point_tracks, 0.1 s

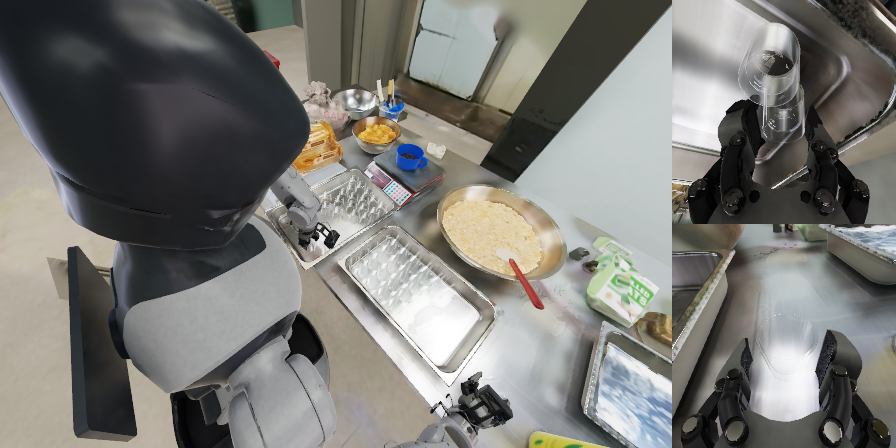R 459 479 651, 81 -38 45, 57 66 -48, 72. L -116 79 918, -5 53 85, -43 76 -50, 44. Camera 843, 0 -59 -81
0: (469.4, 417.4, 0.597)
1: (477.6, 370.8, 0.673)
2: (505.9, 402.4, 0.629)
10: (306.6, 228.2, 0.817)
11: (304.5, 249.1, 0.902)
12: (312.0, 236.8, 0.934)

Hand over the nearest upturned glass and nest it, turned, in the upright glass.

0: (469.3, 417.2, 0.596)
1: (477.5, 370.7, 0.672)
2: (505.9, 402.3, 0.628)
10: (306.6, 228.1, 0.817)
11: (305.4, 247.5, 0.906)
12: (311.1, 238.2, 0.931)
